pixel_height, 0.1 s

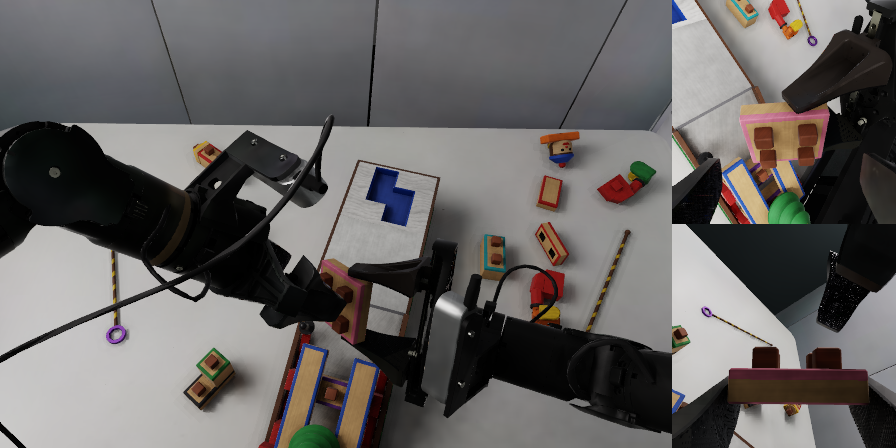R 23 437 216, -91 15 38, 11 -81 58, 63. L -32 389 216, 64 76 10, 60 -42 -69, 81. Camera 665, 0 81 58, 100 0 0

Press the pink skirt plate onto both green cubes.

R360305229500500500486 L320289253500501501501
